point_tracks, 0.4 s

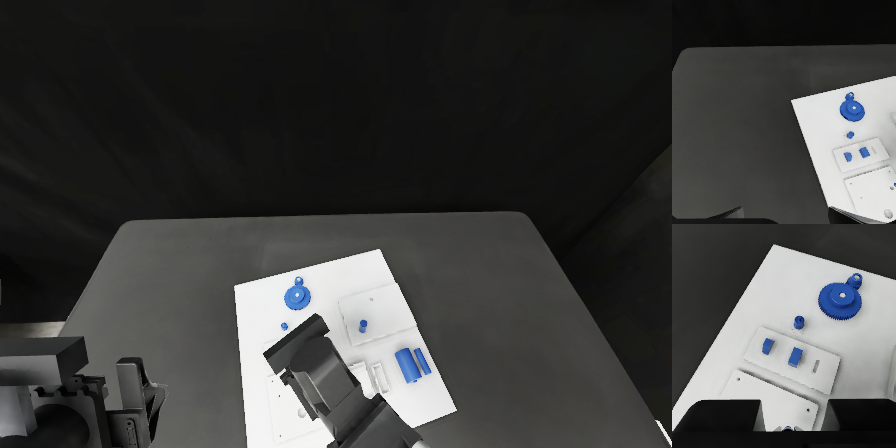R -43 283 512, -44 6 89, 77 -49 41, 9. L -258 217 355, -3 -18 98, 100 -2 3, 74. Camera 642, 1 -63 -77
0: (343.2, 416.4, 0.405)
1: (305.8, 385.9, 0.506)
2: (318.7, 374.4, 0.518)
10: (33.0, 508.3, 0.237)
11: (168.8, 395.8, 0.356)
12: (92.7, 398.2, 0.354)

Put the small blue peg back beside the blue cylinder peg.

0: (344.5, 412.1, 0.399)
1: (308.3, 380.2, 0.502)
2: (317.2, 372.3, 0.511)
10: (33.1, 507.8, 0.237)
11: (168.8, 395.5, 0.356)
12: (92.8, 397.9, 0.354)
